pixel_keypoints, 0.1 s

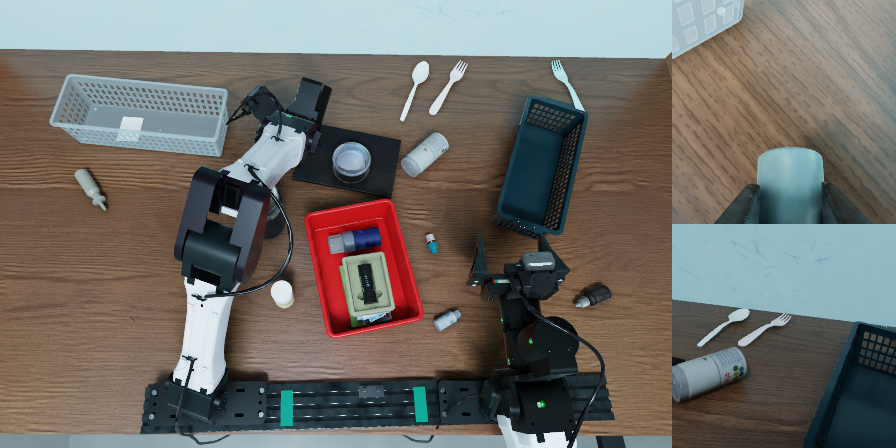R 281 30 746, 1 -92 40, 100 -2 -9, 92. L -139 -194 965, -45 -25 86, 70 -70 16, 22. Camera 891, 2 -36 -93

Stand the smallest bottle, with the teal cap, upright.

R684638500 L446354467445354483436377489
